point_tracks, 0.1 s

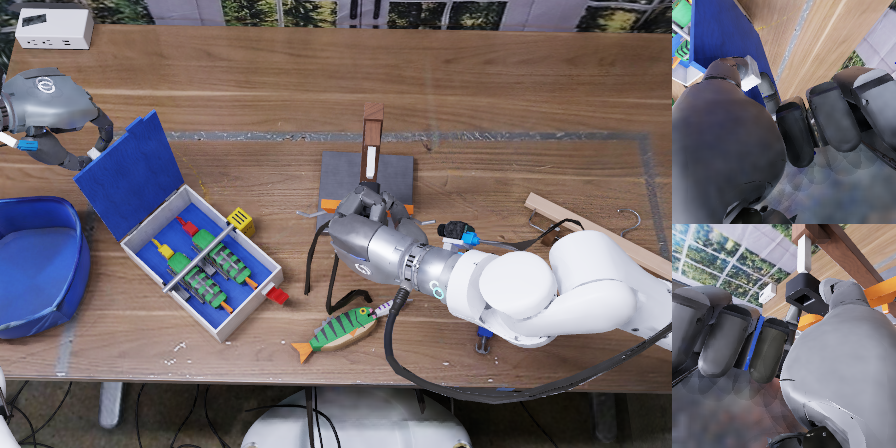R 43 -34 935, 2 -78 62, 100 2 -1, 24, tips -70 -145 225, -70 -180 228, -35 -148 128, -15 -150 123, 1 -156 118. L -345 -98 1032, 0 40 92, 48 -80 35, 13, tips -53 159 217, -54 180 218, -27 155 120, -5 155 118, 13 161 109. Camera 1195, 0 -40 -92
0: (370.6, 274.4, 0.860)
1: (352.3, 197.7, 0.935)
2: (386.3, 198.2, 0.935)
3: (-0.070, -0.145, 0.225)
4: (-0.070, -0.180, 0.228)
5: (-0.035, -0.148, 0.128)
6: (-0.015, -0.150, 0.123)
7: (0.001, -0.156, 0.118)
10: (65.3, 109.3, 0.922)
11: (101.5, 146.4, 1.038)
12: (87.5, 164.3, 1.026)
13: (-0.053, 0.159, 0.217)
14: (-0.054, 0.180, 0.218)
15: (-0.027, 0.155, 0.120)
16: (-0.005, 0.155, 0.118)
17: (0.013, 0.161, 0.109)

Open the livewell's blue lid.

0: (370.5, 274.3, 0.860)
1: (361.5, 197.8, 0.935)
2: (377.0, 198.0, 0.935)
10: (65.4, 109.9, 0.924)
11: (99.7, 149.2, 1.039)
12: (88.8, 163.1, 1.029)
14: (-0.053, 0.179, 0.218)
